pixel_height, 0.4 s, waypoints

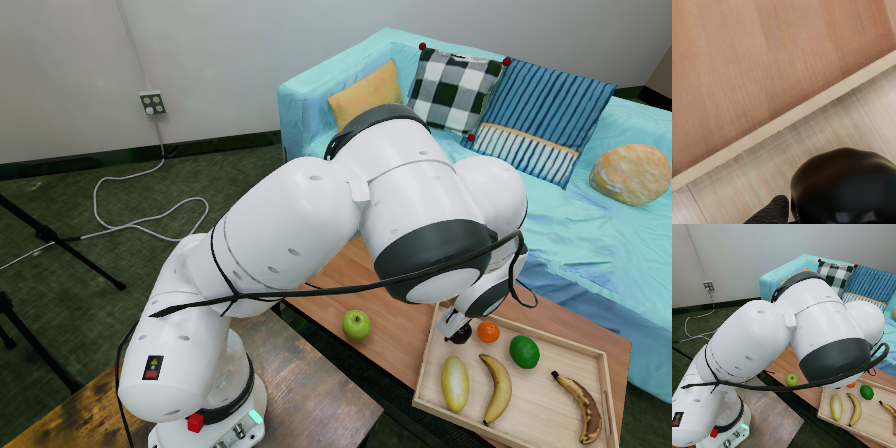R 332 840 449, -3 100 0, 79 2 62, 59. Camera 889, 2 71 70, 100 -3 0

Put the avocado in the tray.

R455334034500498497498
